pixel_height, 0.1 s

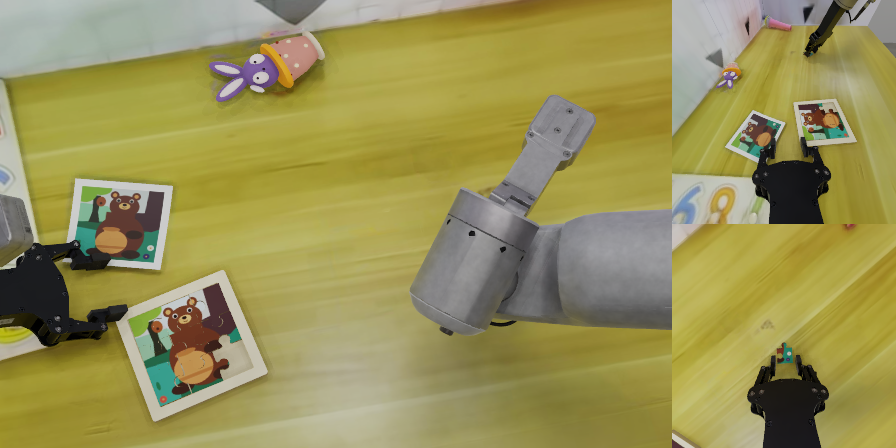R 144 866 346, 21 91 37, 87 0 -49, 36. L -214 867 321, 76 57 32, 38 1 -93, 46. Camera 886, 0 91 41, 100 0 0

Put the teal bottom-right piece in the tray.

R492264016500500500500 L100288020500500500499
